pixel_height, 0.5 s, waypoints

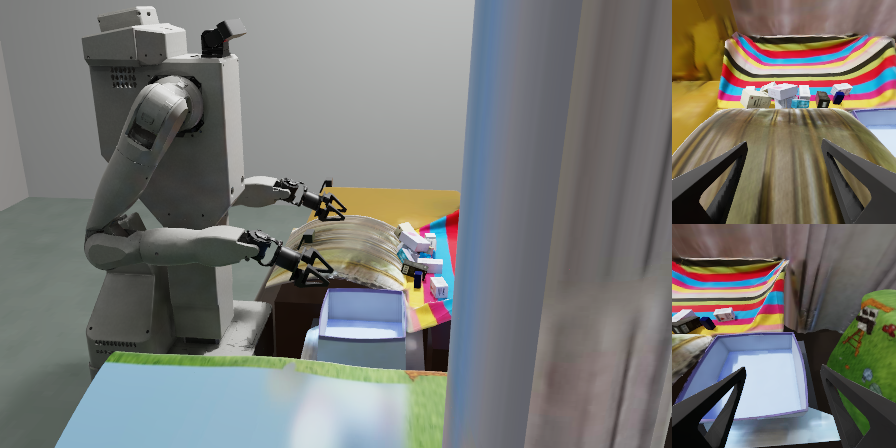R -25 703 1510, 92 38 -12, -13 0 -99, 89. L 23 697 2017, 92 38 -8, -10 1 -100, 89. Camera 866, 0 34 94, 100 0 0

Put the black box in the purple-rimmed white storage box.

L355219161506522526491
